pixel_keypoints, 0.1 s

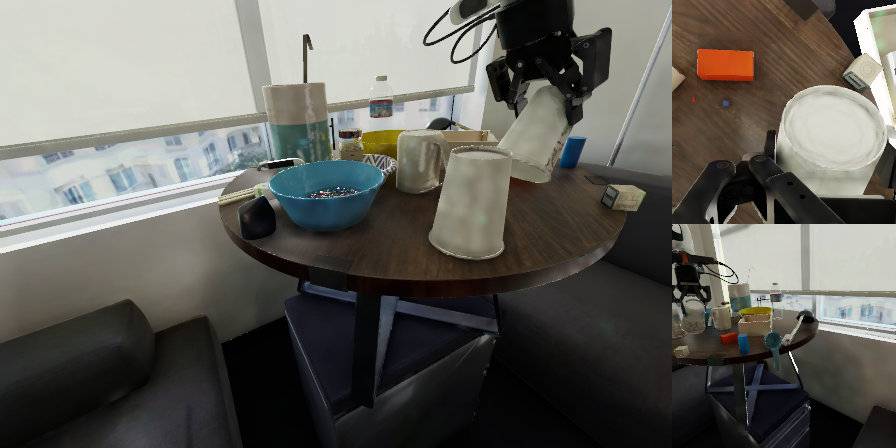R 308 -152 394, 47 76 44, 33 31 -89, 69. Camera 196, -7 -88 -47

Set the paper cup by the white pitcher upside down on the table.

R681222511698329466729329559
